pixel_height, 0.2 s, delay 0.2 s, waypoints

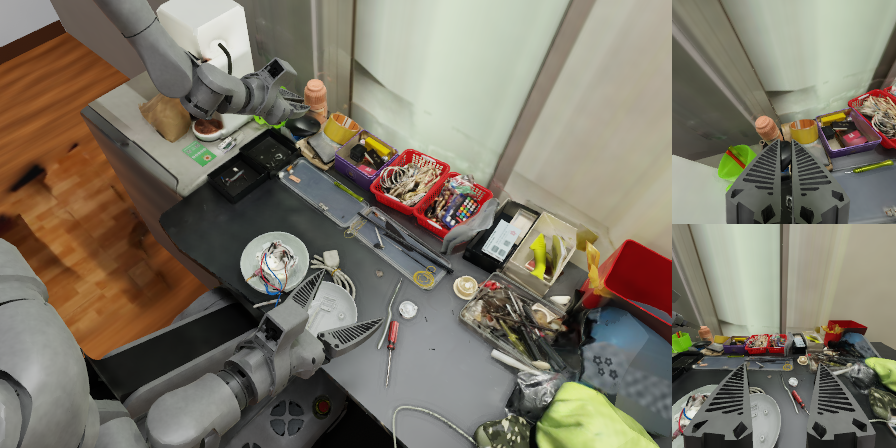R 27 715 331, 63 37 68, 74 -2 -67, 119. L -78 781 879, 46 65 61, 61 27 -74, 17. Camera 955, 1 83 56, 100 -1 0

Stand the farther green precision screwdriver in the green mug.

R349299239500500500499 L314117164499529520499
